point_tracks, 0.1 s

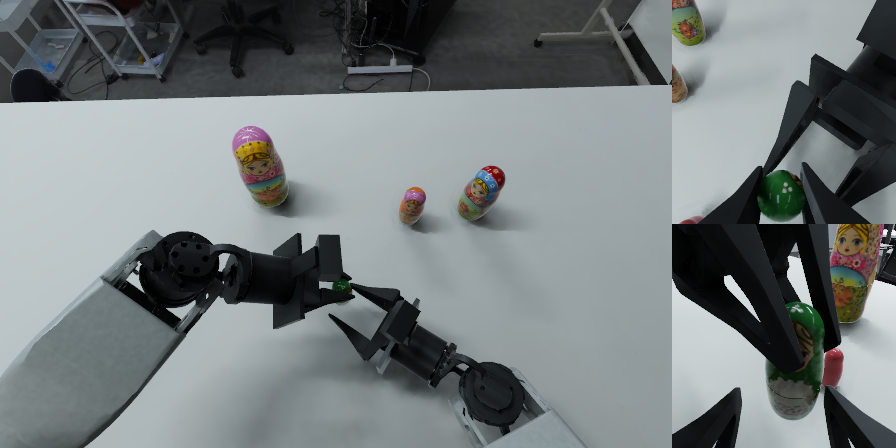R 15 117 487, -81 -43 39, 56 -75 34, 51. L 11 87 454, 81 20 55, 8 90 -44, 23. Camera 559, -3 -44 -90
0: (421.1, 351.4, 0.440)
1: (332.5, 324.5, 0.475)
2: (359.3, 284.0, 0.499)
10: (261.9, 278.3, 0.388)
11: (345.5, 303.8, 0.445)
12: (342.6, 272.7, 0.464)

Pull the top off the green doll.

0: (416.3, 345.7, 0.443)
1: (330.4, 316.7, 0.480)
2: (353.8, 281.8, 0.501)
10: (261.9, 278.3, 0.388)
11: (345.1, 299.8, 0.447)
12: (342.9, 276.3, 0.461)
